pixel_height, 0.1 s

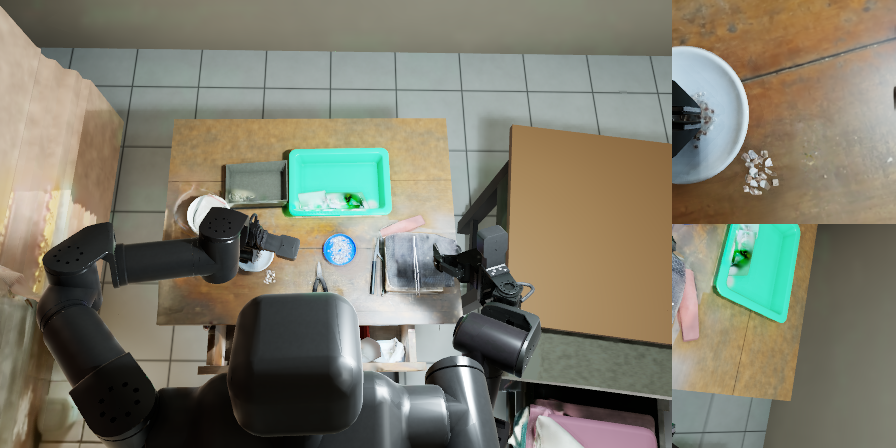R 274 1055 300, -25 59 77, 96 3 28, 107. L -195 1226 306, 0 100 0, -25 0 -97, 4. Camera 1259, 1 95 30, 100 -1 0

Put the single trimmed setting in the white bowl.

L253253033500500500512
